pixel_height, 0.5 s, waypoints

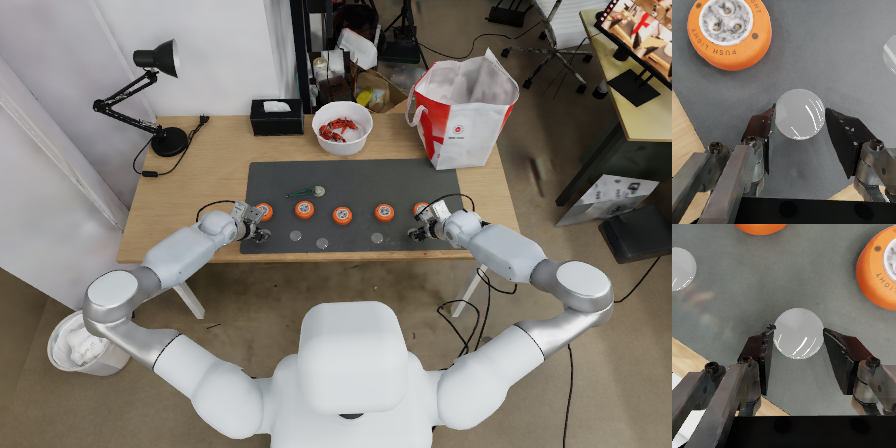R 259 1239 694, -28 87 41, 84 1 55, 40. L -265 1240 696, 25 87 42, 86 1 -52, 40. Camera 1262, -1 86 51, 100 1 0

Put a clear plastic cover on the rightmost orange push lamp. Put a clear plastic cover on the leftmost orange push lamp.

R423213056502495500493 L260213061501505498493
